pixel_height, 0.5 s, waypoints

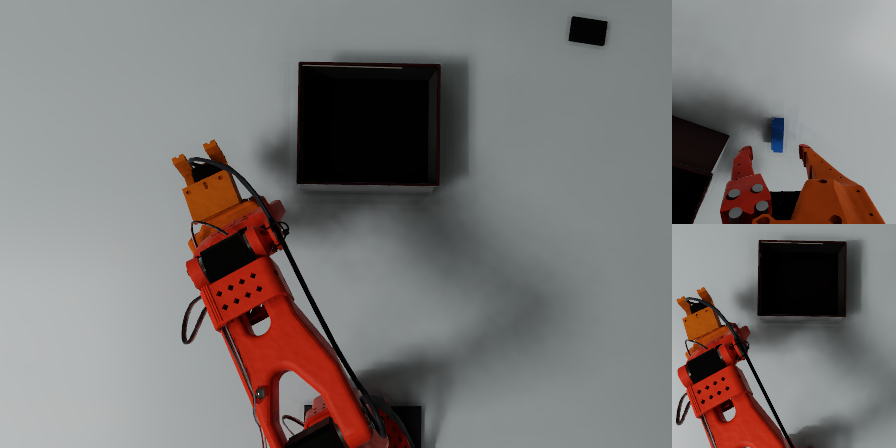R -80 564 20, -10 98 18, -91 -1 -42, 39. Camera 604, 1 100 3, 100 -1 0

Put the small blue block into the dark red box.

R251215018503501502488
